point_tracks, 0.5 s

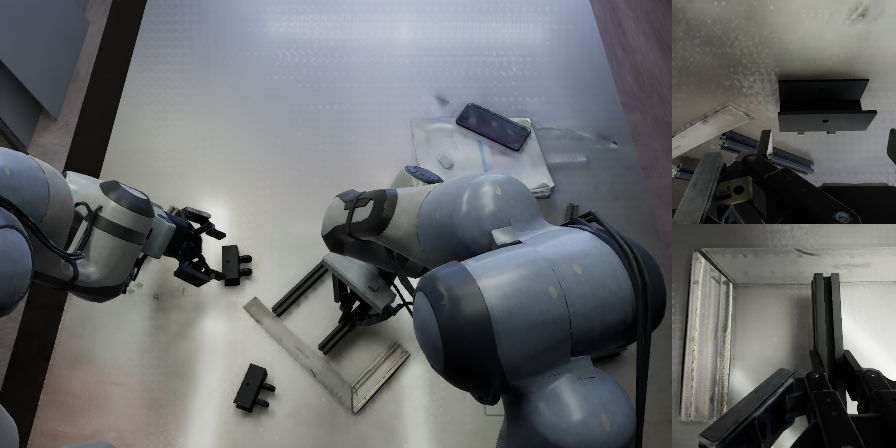R 24 184 1142, -34 76 56, -73 -58 35, 20. L -221 66 1192, 64 34 69, -10 -85 52, 88. Camera 1105, 0 -52 -85
0: (372.5, 276.4, 1.075)
1: (356.7, 328.6, 1.135)
2: (340.9, 315.0, 1.149)
10: (173.4, 237.3, 1.110)
11: (223.7, 233.9, 1.220)
12: (223.9, 282.0, 1.164)

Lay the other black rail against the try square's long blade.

0: (370.0, 280.7, 1.085)
1: (350.8, 328.7, 1.149)
2: (342.9, 321.9, 1.156)
